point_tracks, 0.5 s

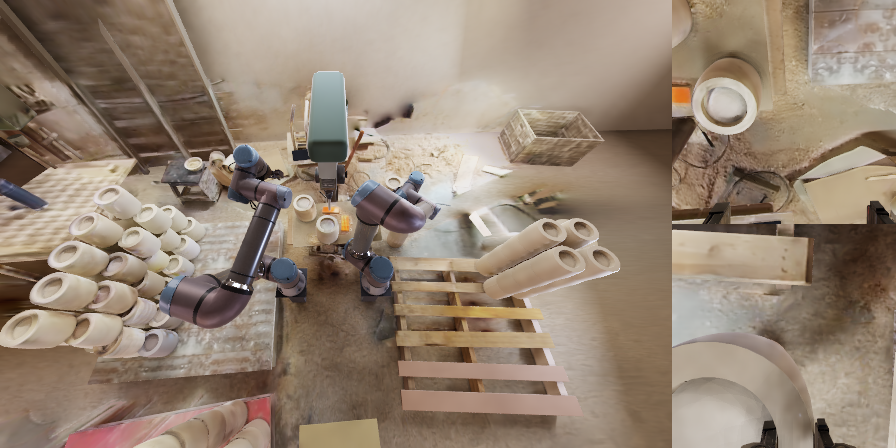R 405 -74 1357, -1 52 86, -100 0 -1, 28. L -316 -219 1040, -3 3 100, -100 0 -3, 88. Camera 1534, 0 -51 -86
0: (406.5, 200.3, 1.255)
1: (404.8, 212.0, 1.358)
2: (397.2, 212.1, 1.357)
10: (262.0, 171.3, 0.921)
11: (258.4, 178.2, 1.039)
12: (281.1, 178.2, 1.042)

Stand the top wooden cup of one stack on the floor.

0: (412.7, 199.4, 1.251)
1: (408.4, 211.2, 1.354)
2: (405.1, 211.1, 1.354)
